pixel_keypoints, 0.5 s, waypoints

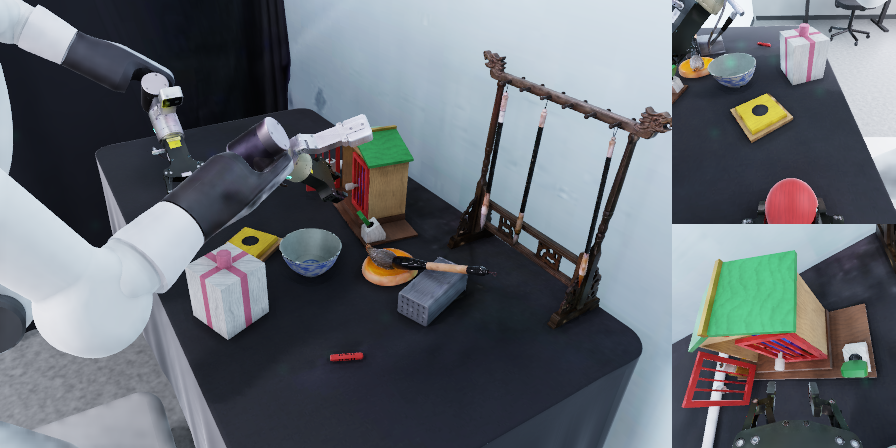R 1 -76 1069, 49 18 85, 31 88 -36, 38. L -306 -66 1166, 40 89 -24, -87 27 -42, 56. Camera 621, 0 -84 -54

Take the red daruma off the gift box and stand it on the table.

R470412513499421509506454511 L340383500341460501374449499
